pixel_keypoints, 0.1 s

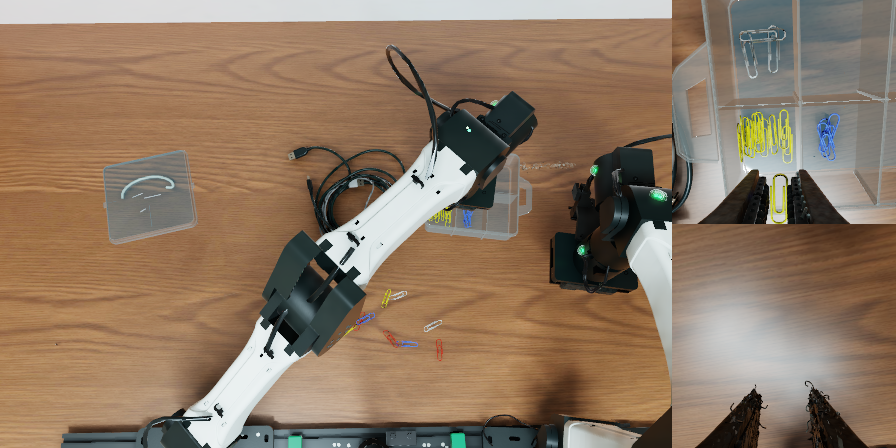R 332 77 795, 3 35 94, 99 12 -8, 17. L 180 -48 870, 11 14 98, 98 14 -13, 7. Camera 897, -3 -34 -94

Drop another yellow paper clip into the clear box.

R768543500717578500747584500 L618439548612466543600464540
